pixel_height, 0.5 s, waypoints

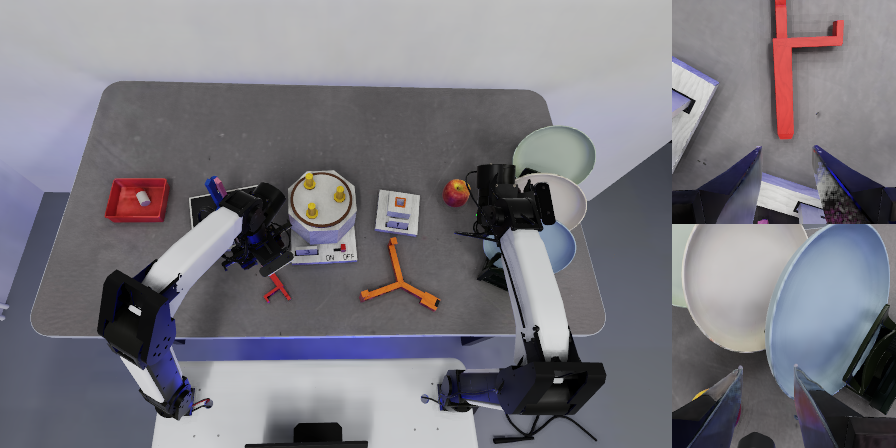R 398 731 356, 59 73 35, 14 34 -93, 30. L -143 865 304, 1 100 -1, -81 0 -59, 31. Camera 942, 3 91 41, 100 -3 0

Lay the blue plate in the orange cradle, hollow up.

R518214162500501500501 L262257078500500500501
